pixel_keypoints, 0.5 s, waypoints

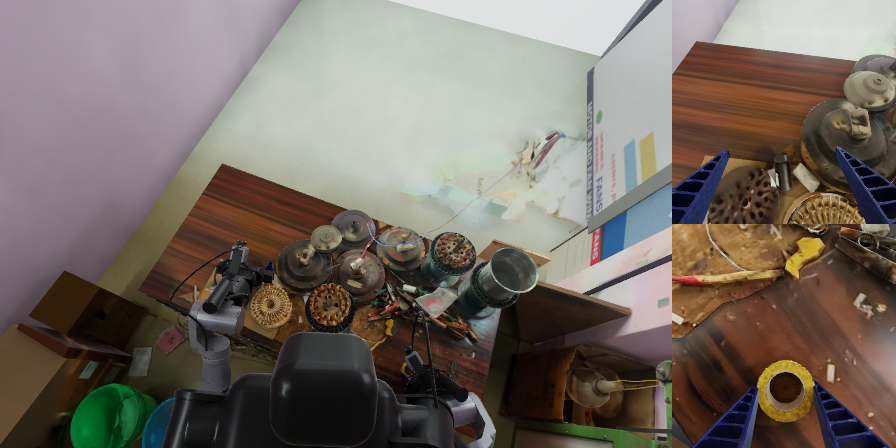R 238 475 1156, -26 -1 96, 87 -44 23, 51. L -258 110 1117, 13 -46 88, 98 18 -5, 103. Camera 1267, 2 -44 -90

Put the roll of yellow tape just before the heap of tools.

R595736476572715483579708475
